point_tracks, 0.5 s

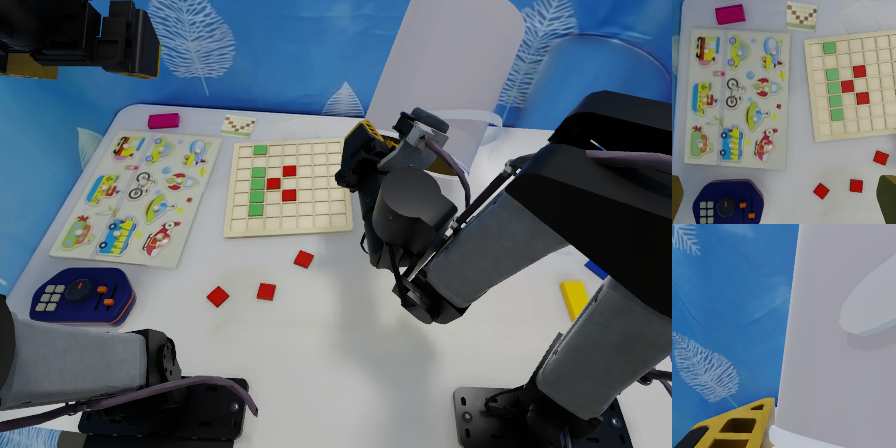R 45 -126 538, -11 -87 49, 83 19 53, 8. L -245 -160 408, 4 12 99, 100 2 -4, 94. Camera 554, -1 -55 -83
0: (384.5, 205.8, 0.479)
1: (361.3, 126.9, 0.531)
2: (377.5, 133.5, 0.545)
10: (-11.9, -17.3, 0.289)
11: (149.2, 67.1, 0.405)
12: (39.8, 66.5, 0.410)

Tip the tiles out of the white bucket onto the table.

0: (381.0, 208.8, 0.484)
1: (361.7, 131.9, 0.539)
2: (374.8, 136.6, 0.549)
10: (-12.0, -17.5, 0.289)
11: (149.2, 66.9, 0.405)
12: (39.8, 66.3, 0.410)
